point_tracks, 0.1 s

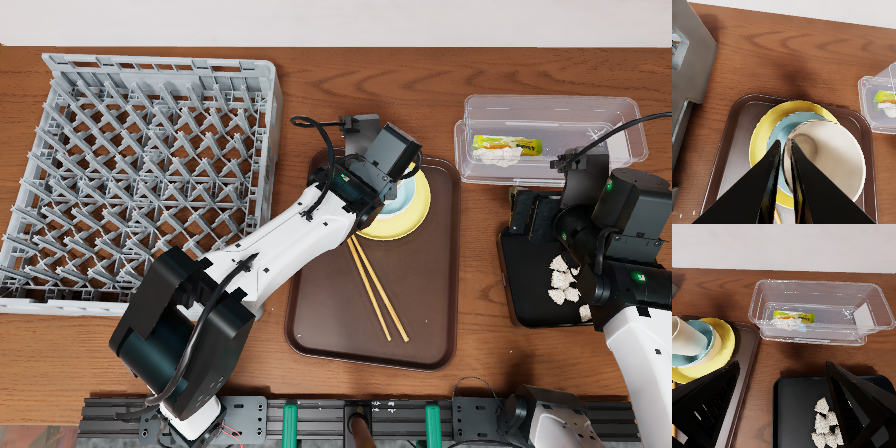R 317 -46 661, -1 -49 87, 100 -2 0, 90. L 50 -95 748, 8 -33 94, 99 -5 -10, 9. Camera 791, -1 -34 -94
0: (584.3, 233.8, 0.557)
1: (508.0, 194.5, 0.661)
2: (579.9, 192.8, 0.662)
10: (364.1, 186.1, 0.635)
11: (373.6, 168.4, 0.747)
12: (356.6, 169.5, 0.749)

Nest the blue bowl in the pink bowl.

0: (584.3, 233.8, 0.557)
1: (507.9, 194.5, 0.661)
2: (580.0, 192.9, 0.662)
10: (364.8, 190.3, 0.643)
11: (369.6, 172.3, 0.755)
12: (358.1, 173.0, 0.756)
